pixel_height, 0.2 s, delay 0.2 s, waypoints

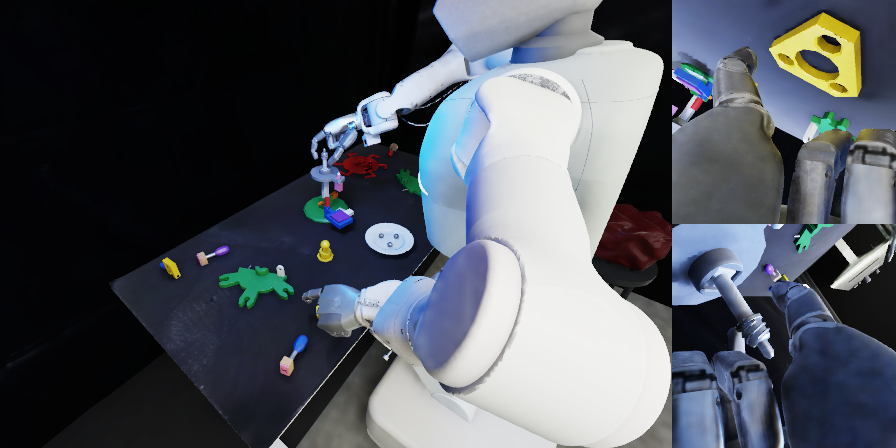R -36 430 872, -39 79 -46, 78 2 -62, 42, tips -51 -68 202, -48 -121 203, -26 -75 100, -5 -78 93, 13 -85 83. L -4 586 446, -6 86 50, -99 0 -13, 94, tips -58 45 197, -60 155 197, -25 77 99, -4 79 94, 15 84 84. Camera 622, 0 62 79, 100 0 0

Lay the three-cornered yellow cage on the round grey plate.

R324159193500501500503t500500500i500500500m500500500l500500500 L334308031500500500502t500501500i500499500
